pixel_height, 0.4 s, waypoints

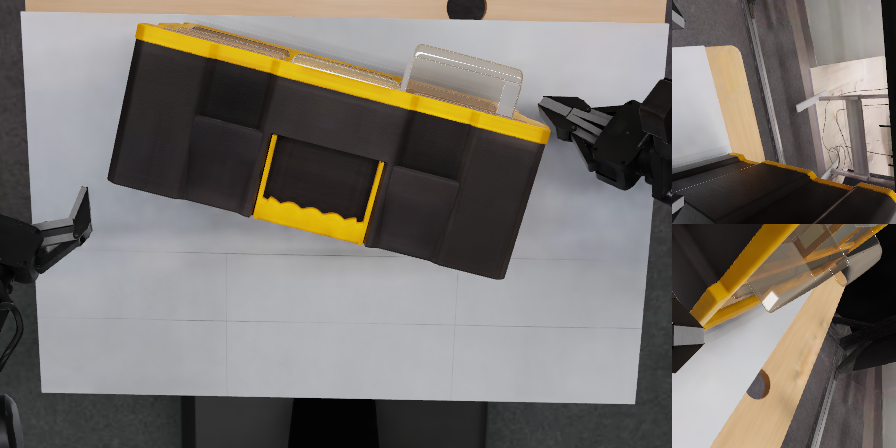R 245 1077 -103, -73 60 33, 62 36 70, 0. L -317 966 -148, 25 58 78, 95 0 -31, 107. Camera 1173, 0 98 -21, 100 0 0

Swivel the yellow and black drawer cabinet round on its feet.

R508072083492477503500
